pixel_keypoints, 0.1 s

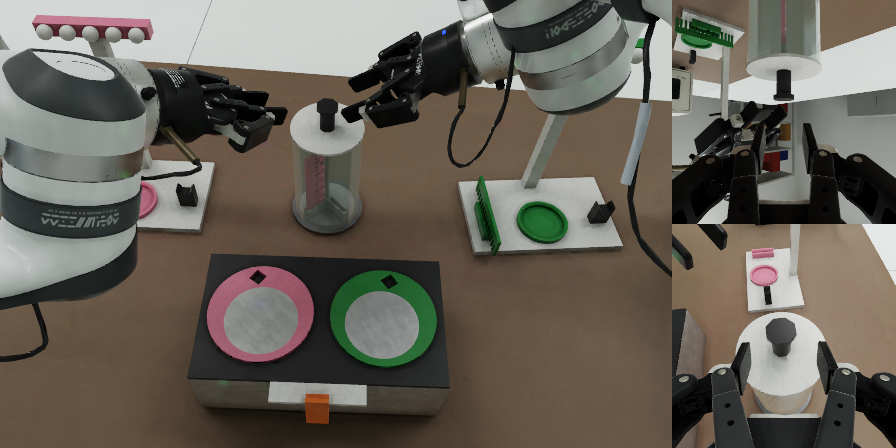R 23 -161 740, -82 22 54, 17 -79 59, 56. L -81 -137 678, 65 -15 74, -64 -62 45, 35. Camera 733, 1 -59 -81

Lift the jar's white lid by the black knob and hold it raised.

R602269500514347503523292499 L346327500420310499445344501
